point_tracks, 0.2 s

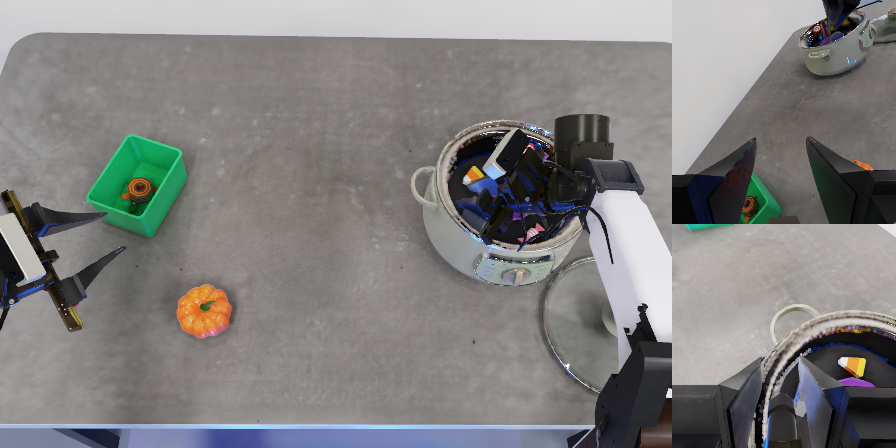R 188 -39 859, -59 1 81, 57 -70 42, 28. L -267 13 706, 69 -37 62, 45 89 2, 42. Camera 904, 1 -48 -88
0: (542.5, 192.0, 0.762)
1: (460.9, 207.9, 0.849)
2: (477.2, 184.7, 0.869)
10: (-0.8, 278.7, 0.631)
11: (118.6, 258.8, 0.706)
12: (94.1, 211.1, 0.705)

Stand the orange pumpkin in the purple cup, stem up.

0: (516.3, 195.0, 0.755)
1: (437.8, 215.7, 0.841)
2: (453.0, 191.0, 0.862)
10: (-0.7, 278.8, 0.631)
11: (119.0, 259.3, 0.706)
12: (94.1, 210.9, 0.705)
